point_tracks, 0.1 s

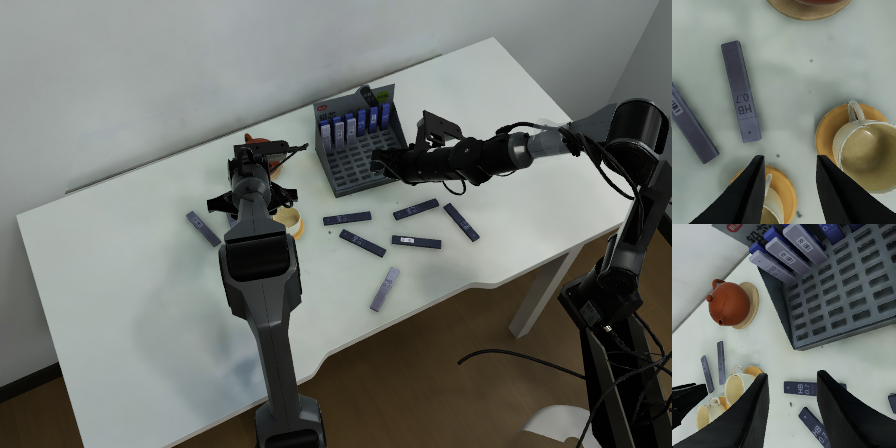R 89 -107 1233, -61 -2 79, 77 21 60, 31. L -159 -25 1250, -10 25 96, 98 -12 13, 31. Camera 1123, 0 -54 -84
0: (428.3, 164.4, 1.138)
1: (372.8, 164.4, 1.218)
2: (392.4, 171.4, 1.249)
10: (252.1, 192.1, 1.134)
11: (266.8, 209.3, 1.253)
12: (240.6, 212.4, 1.246)

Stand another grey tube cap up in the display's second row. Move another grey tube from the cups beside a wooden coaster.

0: (430.3, 172.6, 1.151)
1: (375.1, 178.5, 1.230)
2: (395.0, 187.4, 1.260)
10: (236.1, 184.3, 1.153)
11: (251.3, 199.7, 1.273)
12: (225.6, 205.0, 1.265)
